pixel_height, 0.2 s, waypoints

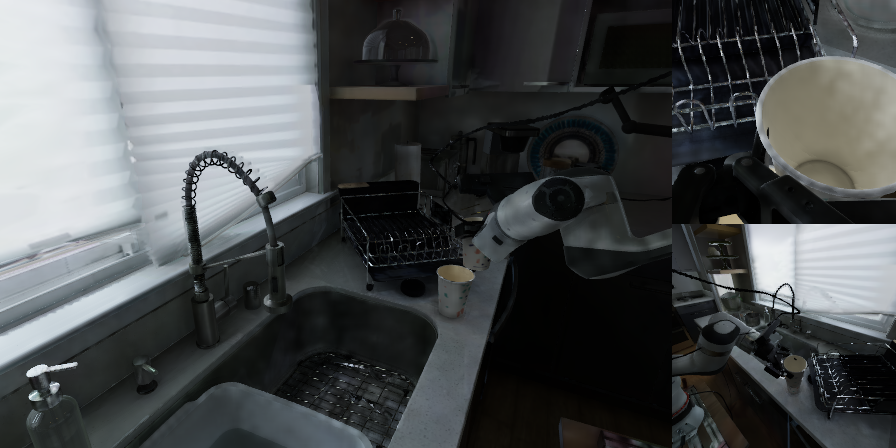R 340 356 850, 0 52 85, 100 -1 0, 82. Camera 566, 0 36 93, 100 1 0

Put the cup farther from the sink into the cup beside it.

R463235213503533501501
